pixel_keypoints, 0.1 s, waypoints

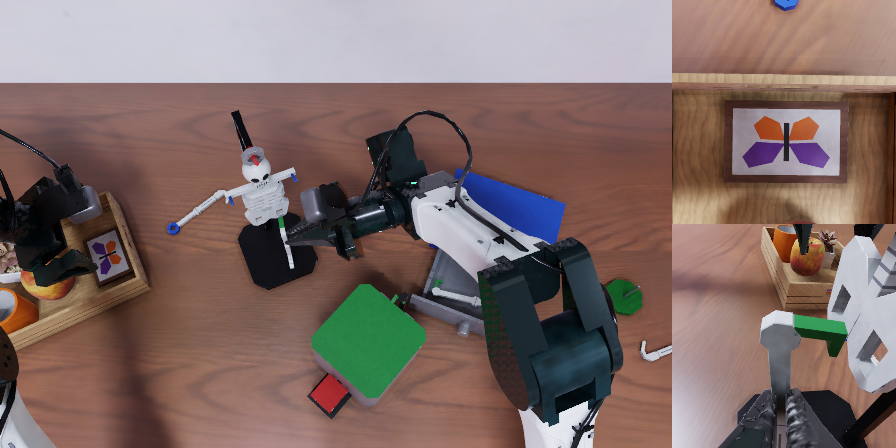R -61 20 757, -94 30 18, -24 -93 27, 7. L -384 23 799, 40 23 89, 46 79 -41, 96. Camera 803, -1 -44 -90

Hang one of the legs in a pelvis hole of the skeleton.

R538487507461535508458514506 L172494500257572498237477501
